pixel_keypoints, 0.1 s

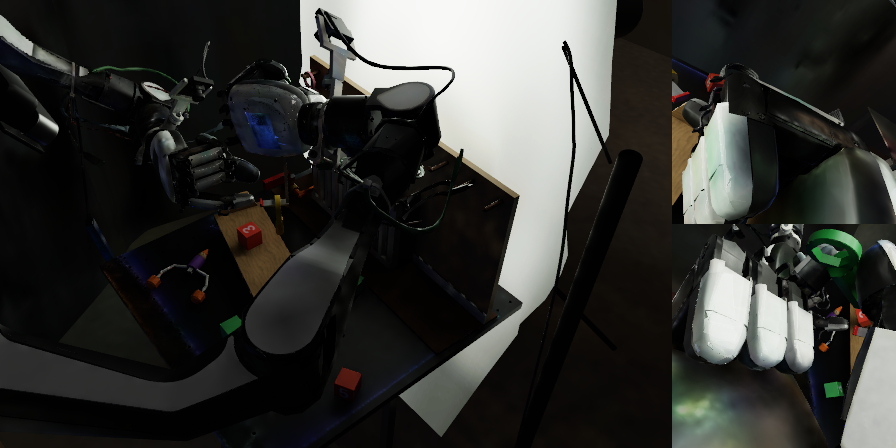R -71 -164 834, -5 -6 100, 100 -2 5, 14, tips 37 91 63, 38 50 69, 24 73 2, 39 70 -12, 51 69 -27. L -134 -58 966, 89 39 25, 1 53 -85, 57, tips 8 -117 89, 9 -35 90, 14 -77 23, 30 -77 13, 48 -76 3. Camera 775, 0 -75 -67

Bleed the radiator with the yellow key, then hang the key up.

R442290500438313500454312500t500500500i500500500 L343412482417482476422444483t500500500i500500500
